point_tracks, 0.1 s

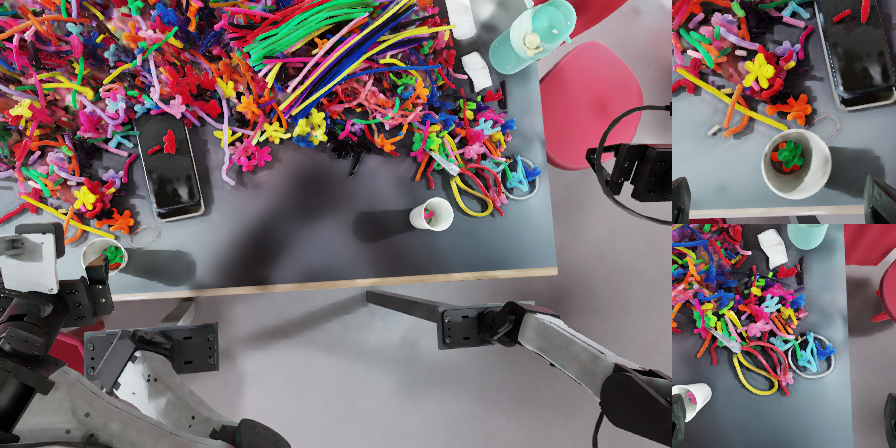R 398 -94 645, -23 -43 87, 97 -4 24, 98. L -353 54 616, -16 -49 86, 99 -4 16, 85. Camera 854, 23 -7 -97
0: (705.8, 186.4, 0.540)
1: (589.3, 155.5, 0.631)
2: (660.1, 155.2, 0.659)
10: (30.5, 326.7, 0.513)
11: (109.6, 262.7, 0.624)
12: (23.6, 267.2, 0.608)

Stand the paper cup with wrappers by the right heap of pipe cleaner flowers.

10: (45.3, 345.1, 0.557)
11: (122.1, 278.8, 0.661)
12: (41.1, 268.1, 0.640)
